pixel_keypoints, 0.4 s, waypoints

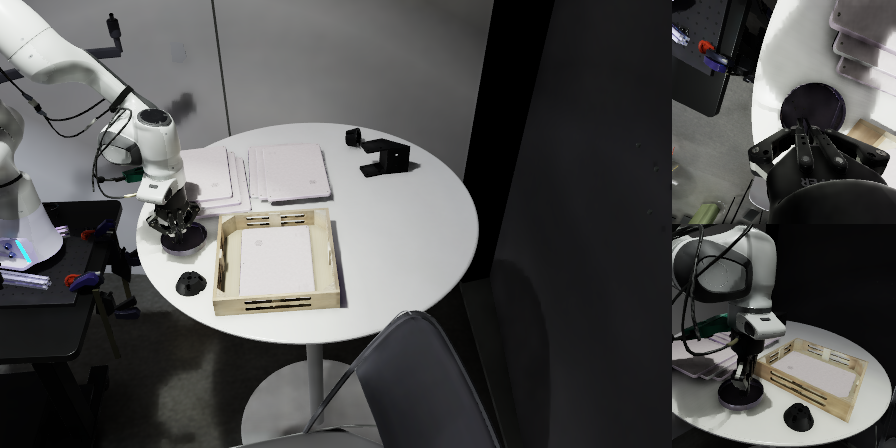R -395 33 1467, -3 76 65, 85 -33 42, 7. Camera 1006, 0 -76 -65

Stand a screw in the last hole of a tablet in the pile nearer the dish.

R337472508341529509348526506
